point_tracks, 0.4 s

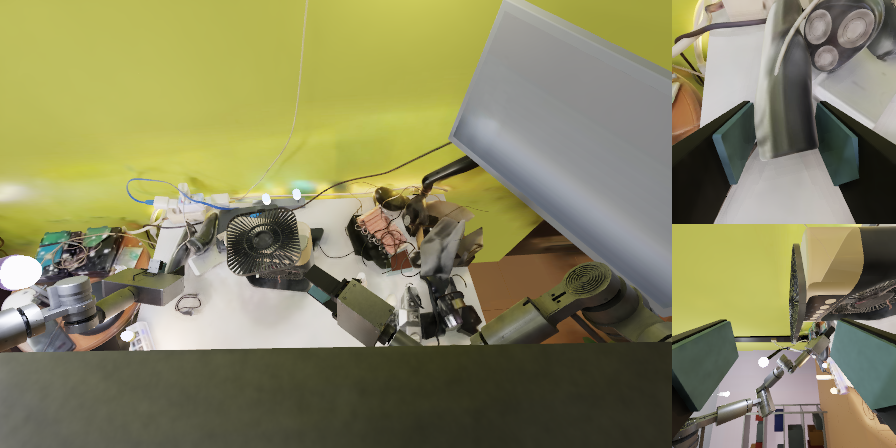R -38 112 605, -80 -51 33, 1 54 84, 70. L -453 128 883, 11 -22 97, 99 13 -9, 45. Base. Camera 836, -1 -53 -85
0: (368.6, 321.5, 0.565)
1: (314.3, 273.4, 0.567)
2: (317.1, 291.6, 0.642)
10: (141.2, 288.3, 0.766)
11: (182.9, 272.1, 0.880)
12: (160.8, 268.7, 0.885)
base: (0.000, 0.000, 0.000)

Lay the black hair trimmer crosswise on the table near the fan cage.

0: (368.7, 321.6, 0.565)
1: (314.3, 273.5, 0.567)
2: (317.2, 291.8, 0.643)
10: (136.8, 292.8, 0.752)
11: (177.3, 275.7, 0.866)
12: (160.0, 273.1, 0.871)
